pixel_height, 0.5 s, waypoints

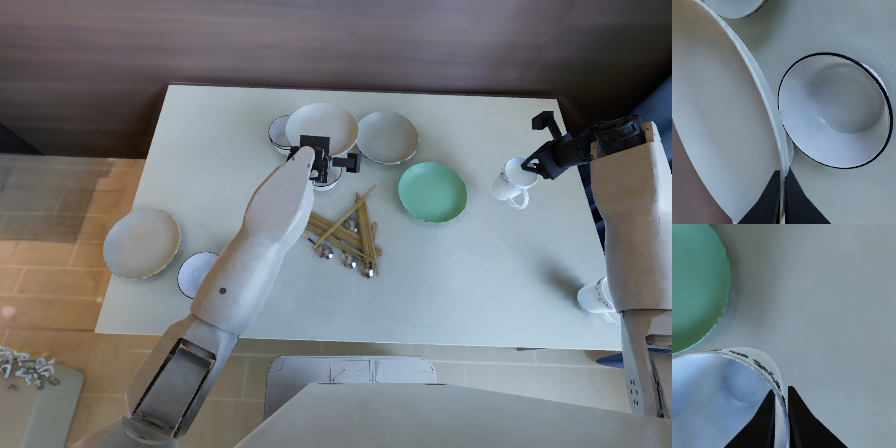R 479 688 453, -30 90 32, 80 5 60, 8. L -37 695 477, 4 78 62, -6 62 -78, 3. Base. Head 0 67. Camera 841, 1 92 39, 100 -1 0

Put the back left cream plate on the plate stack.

R510140145501499500492 L362147130501529499497 B500500500 E500501
